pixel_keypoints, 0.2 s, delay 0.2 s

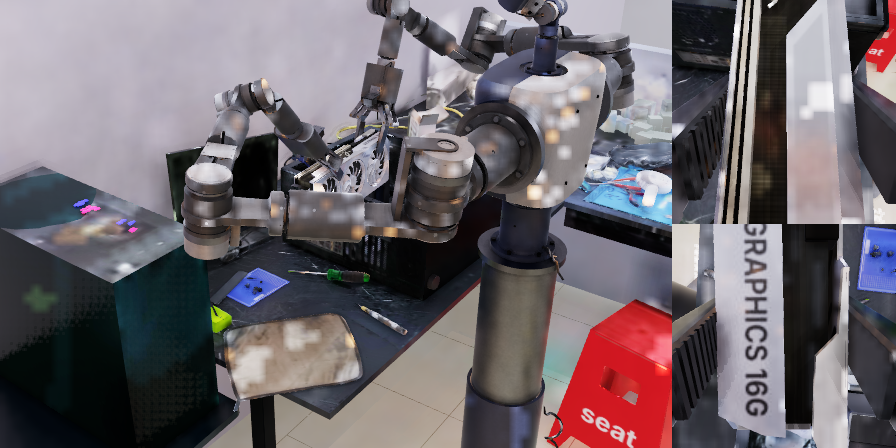R 77 -185 2062, -20 97 17, -84 -26 47, 52. L -18 -117 1930, 36 39 85, 84 25 -48, 52. Camera 1222, 0 -88 -48

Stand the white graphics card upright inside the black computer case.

R549307510548384512528376508 L478379511509422512488414508
